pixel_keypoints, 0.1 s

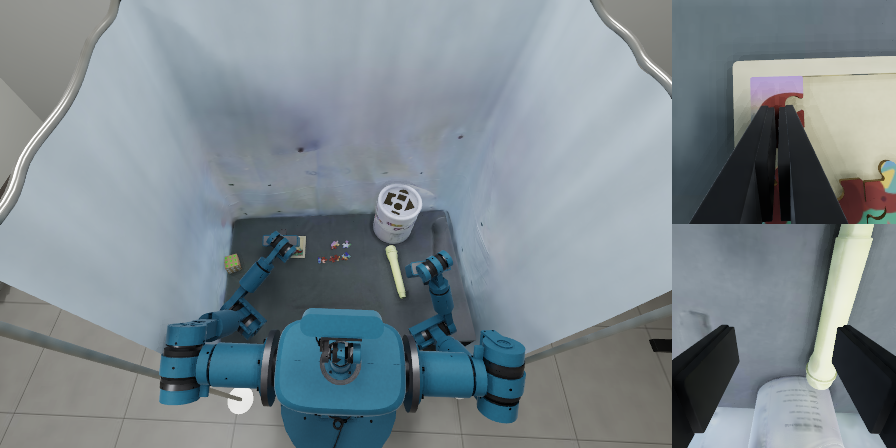R 327 190 1352, -4 27 96, -99 13 -8, 54. L -224 84 1536, 1 11 99, 100 0 -1, 2. Camera 1382, 0 -51 -86

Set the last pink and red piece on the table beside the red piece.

R591565500592570500571574500 L446524495452526496450526496
